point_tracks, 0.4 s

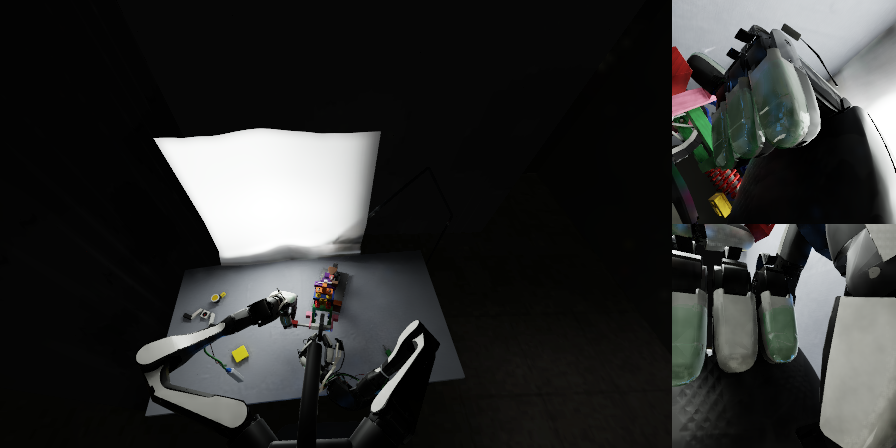R -61 425 1028, 4 -16 99, 99 15 -1, 15, tips 44 90 63, 48 53 71, 19 76 -1, 32 72 -13, 47 73 -29. L -175 385 1065, 43 83 36, 10 -43 89, 18, tips 15 -93 65, 20 -51 71, 9 -76 -4, 27 -74 -14, 44 -77 -30. Camera 1200, 1 -63 -78
0: (316.5, 357.0, 0.910)
1: (315.4, 335.8, 1.028)
2: (324.5, 337.2, 1.028)
3: (0.044, 0.090, 0.063)
4: (0.048, 0.053, 0.071)
5: (0.019, 0.076, -0.001)
6: (0.032, 0.072, -0.013)
7: (0.047, 0.073, -0.029)
10: (275.9, 299.9, 1.022)
11: (292.6, 318.7, 1.082)
12: (290.2, 326.1, 1.048)
13: (0.015, -0.093, 0.065)
14: (0.020, -0.051, 0.071)
15: (0.009, -0.076, -0.004)
16: (0.027, -0.074, -0.014)
17: (0.044, -0.077, -0.030)

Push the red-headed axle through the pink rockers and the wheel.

0: (316.5, 356.9, 0.910)
1: (317.4, 336.0, 1.028)
2: (322.6, 336.9, 1.028)
10: (279.1, 300.1, 1.021)
11: (295.0, 320.6, 1.073)
12: (293.8, 324.5, 1.055)
